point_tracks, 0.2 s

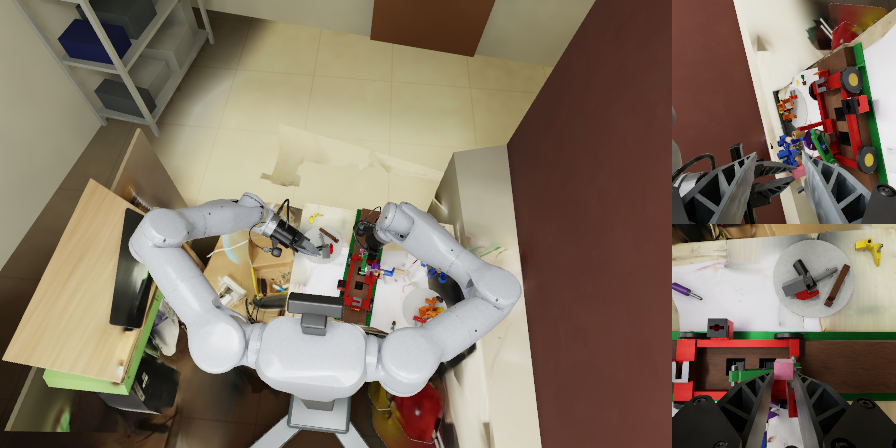R 96 83 1305, -32 37 87, 23 -86 45, 14. L -59 89 1224, 83 52 20, -34 19 92, 35. Camera 1355, 2 -48 -88
0: (379.5, 236.5, 1.200)
1: (363.6, 253.3, 1.297)
2: (365.6, 244.3, 1.312)
10: (284.5, 232.7, 1.199)
11: (314.7, 253.5, 1.249)
12: (320.0, 251.3, 1.198)

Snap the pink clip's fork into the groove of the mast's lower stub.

0: (377.9, 234.4, 1.209)
1: (363.4, 250.2, 1.309)
2: (364.5, 244.9, 1.318)
10: (280.6, 231.8, 1.200)
11: (310.9, 252.5, 1.250)
12: (316.2, 250.2, 1.199)
